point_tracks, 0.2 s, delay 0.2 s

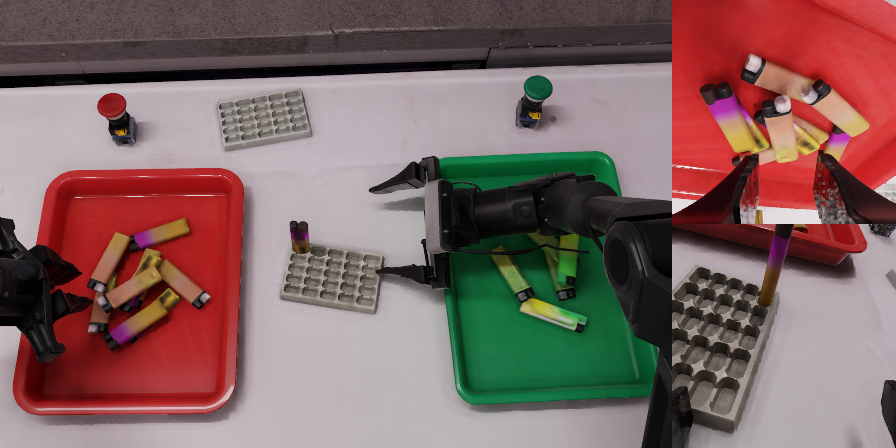R 58 8 925, -88 14 45, -6 -98 20, 100. L -294 75 820, 36 13 93, -44 -85 29, 30. Camera 871, 0 -43 -90
0: (474.5, 216.2, 0.871)
1: (385.5, 277.3, 0.913)
2: (379.1, 184.2, 0.937)
10: (-13.5, 286.3, 0.709)
11: (64.7, 271.9, 0.827)
12: (80.0, 311.2, 0.813)

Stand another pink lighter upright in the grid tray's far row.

0: (474.8, 217.3, 0.873)
1: (387.2, 279.3, 0.916)
2: (380.2, 186.6, 0.941)
10: (-11.6, 291.8, 0.729)
11: (70.6, 275.8, 0.844)
12: (89.2, 309.7, 0.827)
